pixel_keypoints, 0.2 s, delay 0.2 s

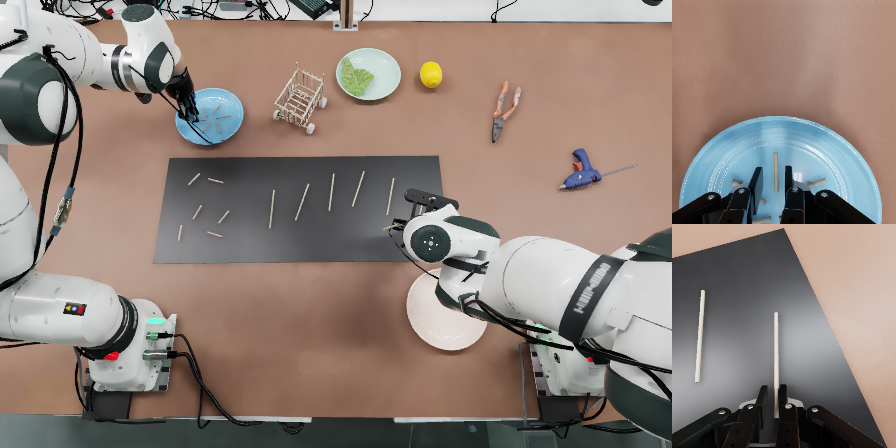R 213 11 1068, 13 -7 99, 96 28 -10, 16. L -414 -318 1174, 0 37 93, -9 -93 37, 24. Camera 1017, 0 -36 -93

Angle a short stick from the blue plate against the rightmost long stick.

R583512500574504500585508500 L347302511362331512360354509
